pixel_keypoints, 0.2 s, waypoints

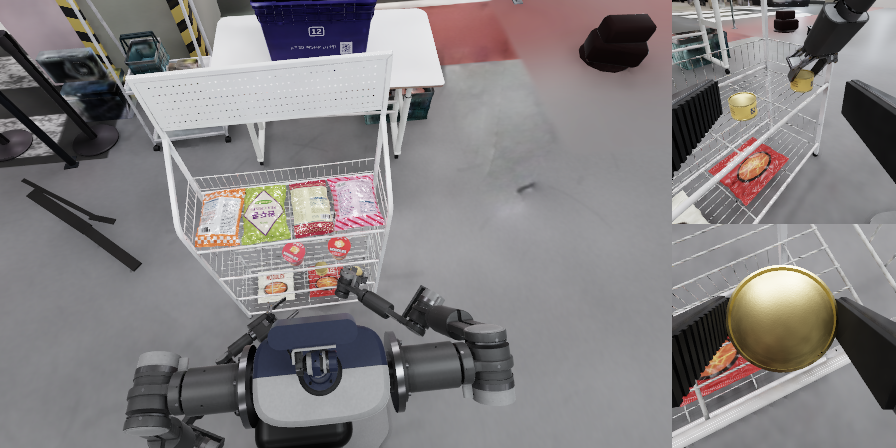R 94 231 1743, 21 -11 97, 94 29 -18, 61. L -187 340 1545, 72 -50 48, 69 62 -37, 72. Camera 1163, -2 -48 -87

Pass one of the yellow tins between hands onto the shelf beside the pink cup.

R512585491510573491523578494 L433647500464634499448607501
